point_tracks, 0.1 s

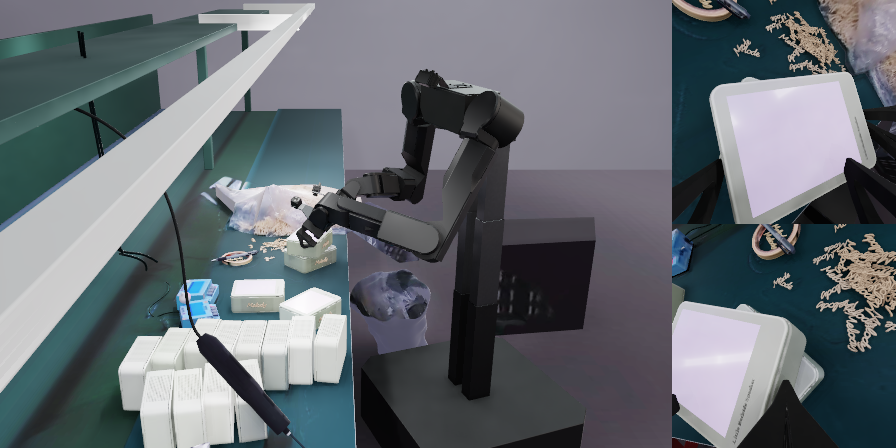R -51 15 2137, -64 77 -1, 4 5 100, 0. L -73 35 2024, -30 51 81, 53 -61 59, 91. Camera 840, 0 -94 -34
0: (344.0, 200.2, 2.139)
1: (320.0, 228.5, 2.127)
2: (320.4, 228.8, 2.147)
10: (323.3, 215.2, 1.927)
11: (321.9, 224.4, 2.056)
12: (301.9, 247.1, 1.991)

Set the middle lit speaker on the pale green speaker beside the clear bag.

0: (343.0, 199.9, 2.145)
1: (319.1, 228.2, 2.135)
2: (319.6, 228.5, 2.155)
10: (324.3, 215.0, 1.933)
11: (323.3, 224.0, 2.062)
12: (303.3, 246.6, 1.999)
